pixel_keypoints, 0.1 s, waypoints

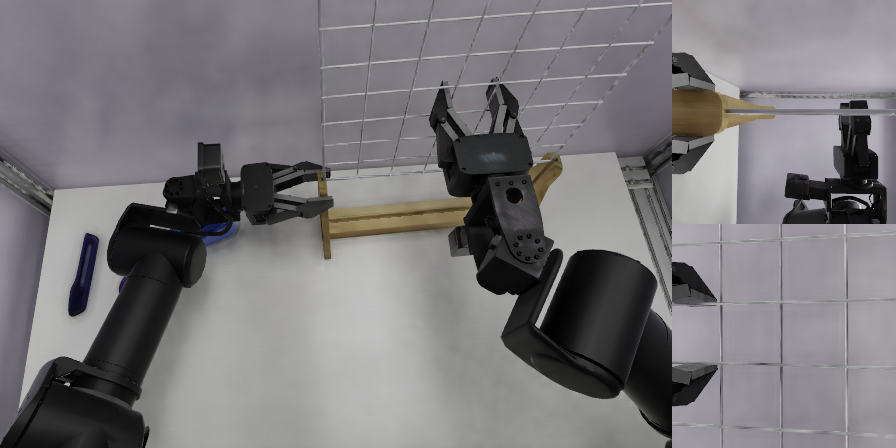R 155 -153 555, -8 -92 39, -100 8 -4, 52. L -19 -55 723, 99 -10 3, 10 92 -37, 40. Camera 816, 0 -37 -93

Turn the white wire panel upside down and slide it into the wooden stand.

R658375455650237455622240457 L410457501488455511487438490
